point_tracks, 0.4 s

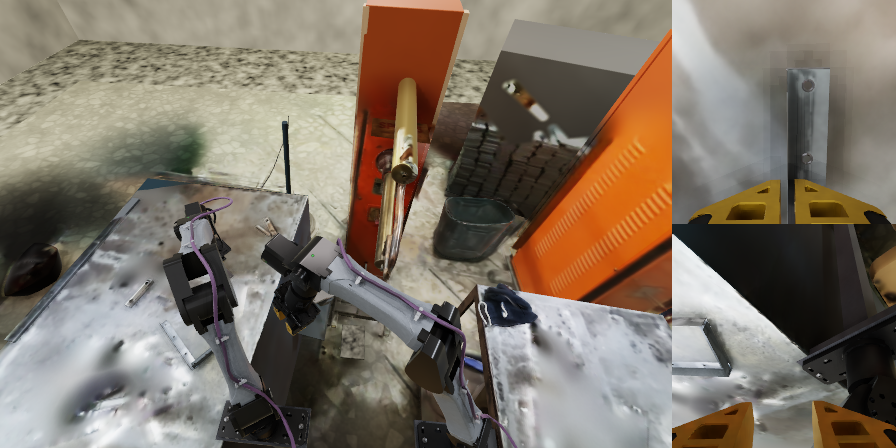R -110 221 690, -35 71 62, 65 66 -39, 23. L -379 126 947, -17 51 85, 66 -58 48, 1. Camera 852, 2 -65 -76
0: (302.6, 291.1, 0.616)
1: (282.4, 313.9, 0.698)
2: (293.5, 328.6, 0.681)
10: (207.5, 247.4, 0.846)
11: (217.7, 262.2, 0.952)
12: (211.9, 266.7, 0.942)

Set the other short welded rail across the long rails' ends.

0: (302.6, 291.1, 0.616)
1: (282.4, 313.8, 0.698)
2: (293.6, 328.7, 0.681)
10: (191.9, 253.9, 0.795)
11: (207.8, 267.8, 0.904)
12: (201.0, 270.5, 0.898)
